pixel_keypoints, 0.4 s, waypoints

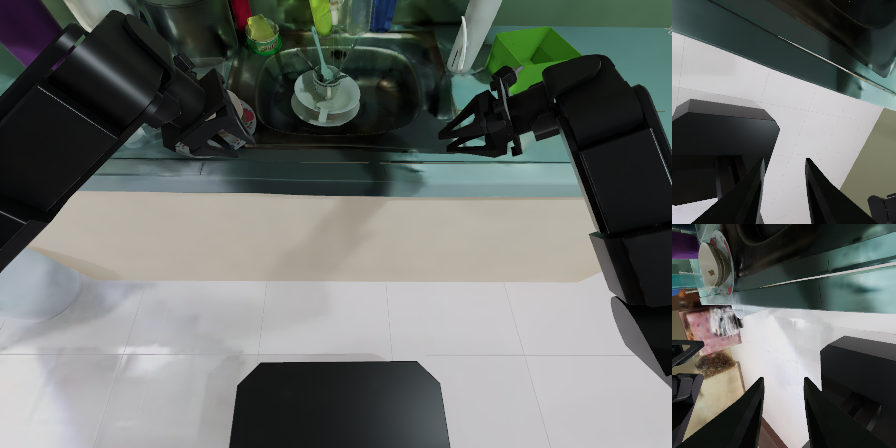R 186 -136 487, -76 20 61, 62 47 62, 31. L -144 -119 448, 43 29 85, 83 -50 -25, 32. Base. Camera 511, 1 -49 -87

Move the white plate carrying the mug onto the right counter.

R699328502606359495619392502 L332301498419365497391396500 B521504500
